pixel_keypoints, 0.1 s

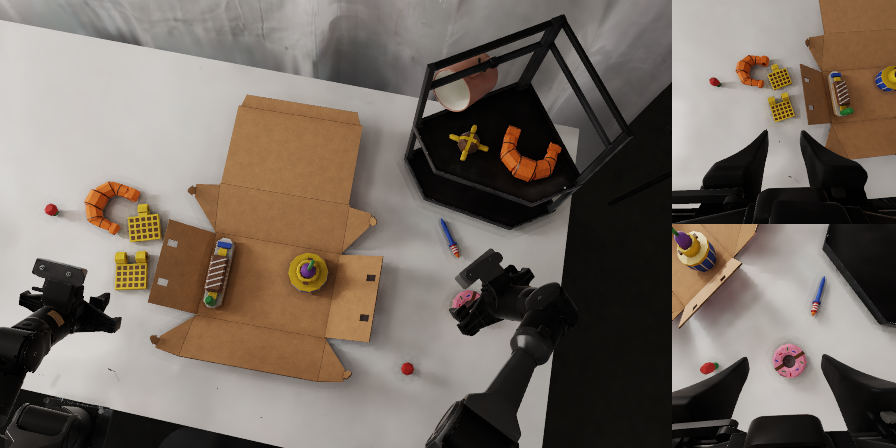R 251 132 1193, -32 3 95, 77 -58 28, 94. L -414 123 1121, 14 -23 96, 96 26 -8, 43. Camera 1272, 0 -28 -96

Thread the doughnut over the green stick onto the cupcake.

R685627496628658500668584496 L219646500274614500242600500
